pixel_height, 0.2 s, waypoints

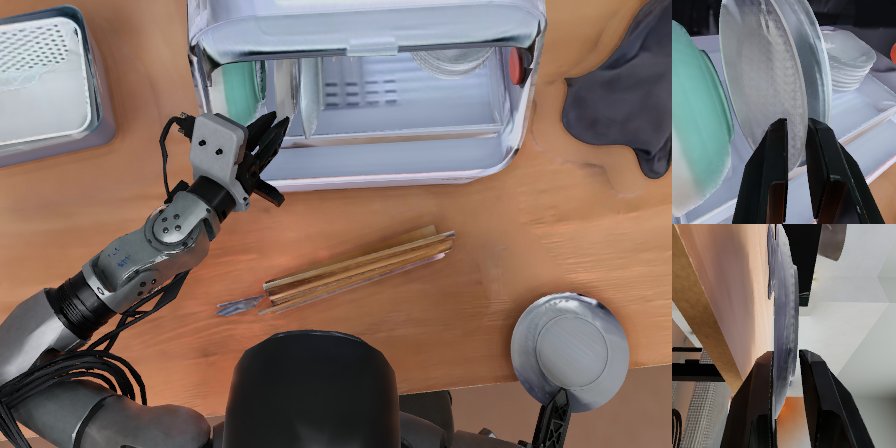R 268 899 -58, 31 3 95, 2 -100 3, 13. L -64 774 243, 55 27 79, 83 -20 -52, 10. Camera 940, 0 99 17, 100 0 0

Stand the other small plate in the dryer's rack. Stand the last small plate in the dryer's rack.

R561382064505487509487 L281110149496497502490
